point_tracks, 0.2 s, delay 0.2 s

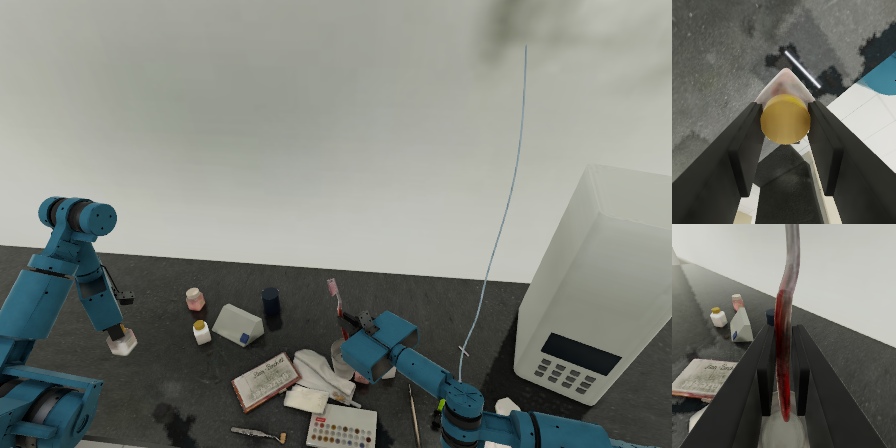R 21 223 738, -63 -20 75, 76 -36 54, 10. L -491 234 712, -3 85 52, 64 41 -65, 27. Base. Camera 802, 1 -83 -55
0: (383.4, 345.8, 0.647)
1: (340.1, 324.0, 0.730)
2: (349.8, 317.2, 0.746)
10: (95.9, 288.6, 0.650)
11: (117.4, 335.9, 0.697)
12: (113.2, 322.5, 0.728)
base: (0.000, 0.000, 0.000)

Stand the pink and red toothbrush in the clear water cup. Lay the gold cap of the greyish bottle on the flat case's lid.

0: (382.2, 352.5, 0.660)
1: (340.8, 329.7, 0.745)
2: (348.3, 324.2, 0.757)
10: (94.6, 289.2, 0.650)
11: (115.8, 335.5, 0.699)
12: (112.2, 323.9, 0.725)
base: (0.000, 0.000, -0.001)
